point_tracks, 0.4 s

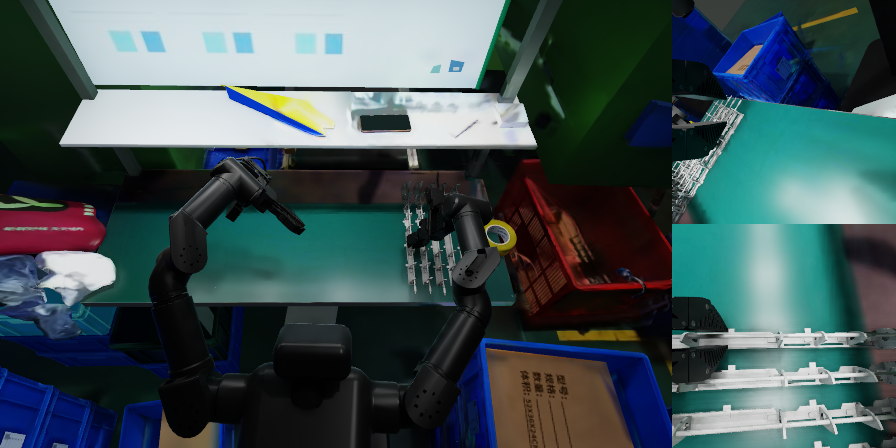R 279 73 1424, -27 37 89, 96 19 21, 16. L -113 11 1206, 69 61 40, -13 -43 89, 25. Camera 1255, 2 -56 -83
0: (428.4, 232.3, 1.318)
1: (408.1, 243.1, 1.420)
2: (417.2, 244.8, 1.428)
10: (270.1, 203.2, 1.159)
11: (299.1, 224.5, 1.226)
12: (299.8, 231.0, 1.186)

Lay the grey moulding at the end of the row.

0: (429.4, 231.3, 1.309)
1: (408.9, 242.4, 1.411)
2: (418.3, 244.2, 1.419)
10: (270.0, 203.2, 1.159)
11: (299.0, 224.5, 1.227)
12: (299.8, 231.0, 1.186)
